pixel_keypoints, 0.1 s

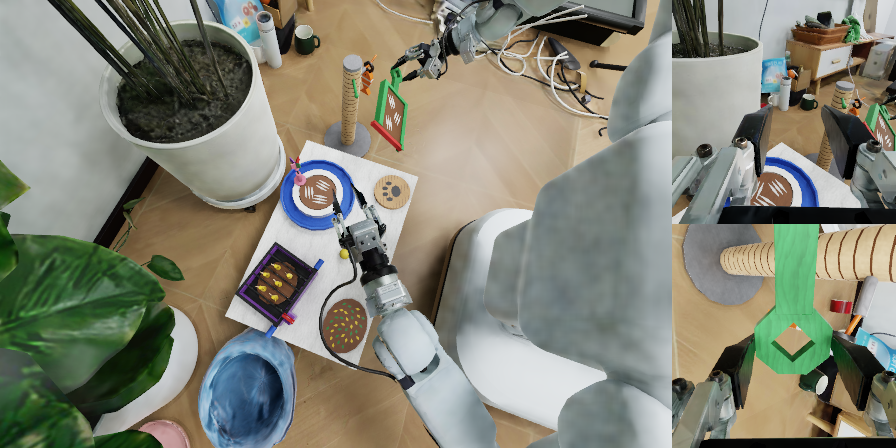R 202 -486 907, -69 12 71, -70 -35 -62, 54. L 15 -66 557, -33 -87 36, 94 -34 2, 36. Camera 1068, 0 -29 -96

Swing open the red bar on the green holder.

R598242479564277462558266488 L531516503525430502500440505
